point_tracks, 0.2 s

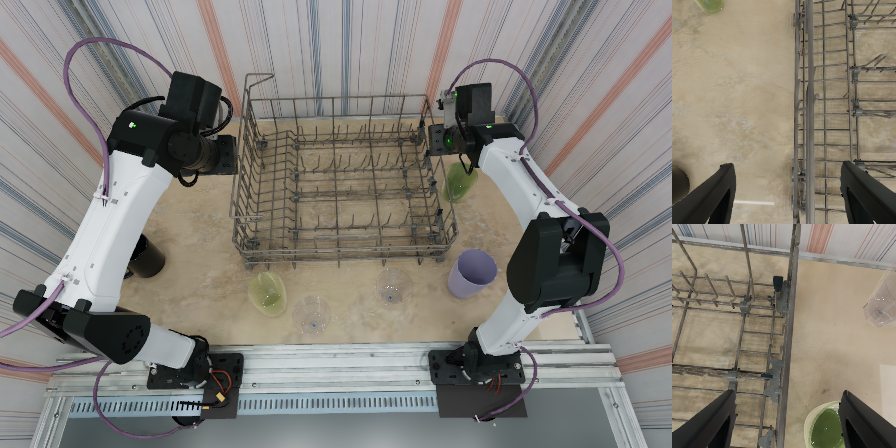R 256 -206 854, -2 -26 97, 99 -13 -1, 55. L -232 -125 696, -7 -9 99, 100 -5 6, 56. Camera 845, -1 -49 -87
0: (461.6, 138.9, 0.738)
1: (427.8, 139.5, 0.854)
2: (459.2, 135.1, 0.853)
10: (197.0, 152.8, 0.576)
11: (236.5, 158.9, 0.698)
12: (196.6, 160.4, 0.693)

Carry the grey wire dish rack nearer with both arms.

0: (465.7, 140.0, 0.716)
1: (429.8, 144.7, 0.834)
2: (462.2, 143.2, 0.835)
10: (201.9, 155.5, 0.574)
11: (243.8, 169.8, 0.694)
12: (204.2, 171.3, 0.693)
